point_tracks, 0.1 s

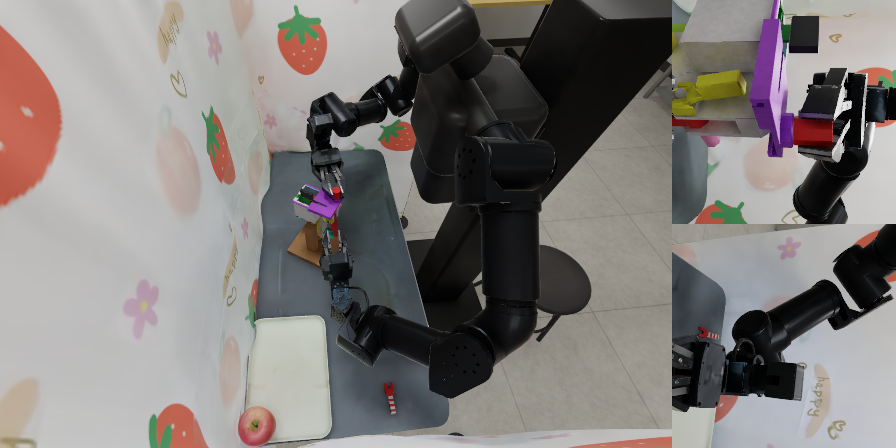R 0 -88 855, 29 90 -33, -95 24 -18, 22. L -6 37 888, -10 -80 60, 100 -8 5, 25. Camera 956, 0 -56 -83
0: (323.8, 155.0, 0.894)
1: (343.2, 189.9, 0.859)
2: (328.5, 193.3, 0.851)
10: (338.0, 275.2, 0.816)
11: (341.7, 236.4, 0.889)
12: (325.8, 237.7, 0.887)

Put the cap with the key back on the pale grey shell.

0: (321.3, 154.1, 0.897)
1: (336.5, 189.9, 0.860)
2: (329.4, 191.4, 0.856)
10: (338.0, 275.2, 0.817)
11: (341.6, 236.4, 0.889)
12: (325.8, 237.7, 0.886)
